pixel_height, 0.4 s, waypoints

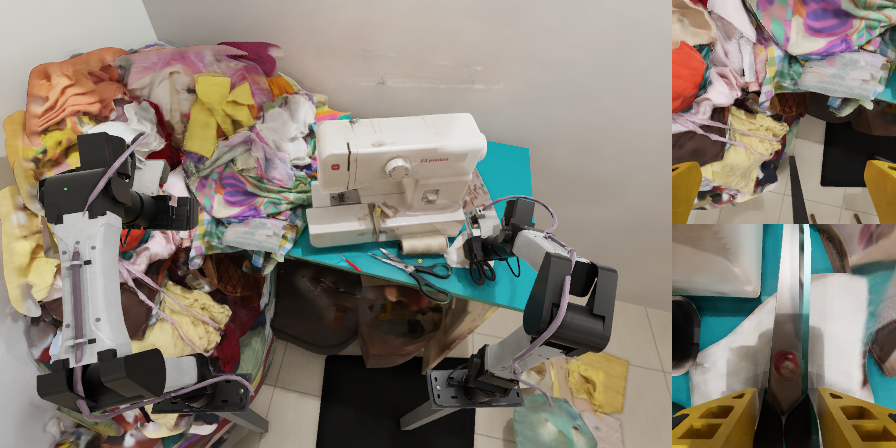R 397 843 489, -9 89 44, 98 1 17, 32. L -332 585 408, -1 88 48, 100 0 2, 94. Camera 888, 1 83 56, 100 -2 0

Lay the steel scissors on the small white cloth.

R475250034500501499468 L164216303
